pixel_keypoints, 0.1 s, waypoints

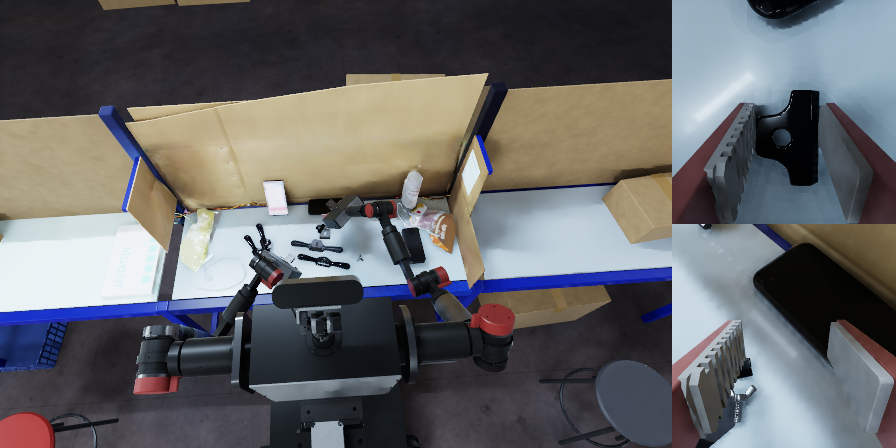R -30 -46 1478, -50 0 87, 64 -68 36, 41. L -170 172 1416, 24 19 95, 81 50 -31, 30. Camera 1321, -2 -50 -86

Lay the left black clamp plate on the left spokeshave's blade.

R508482500488488501496476498 L442559486459569488451561486
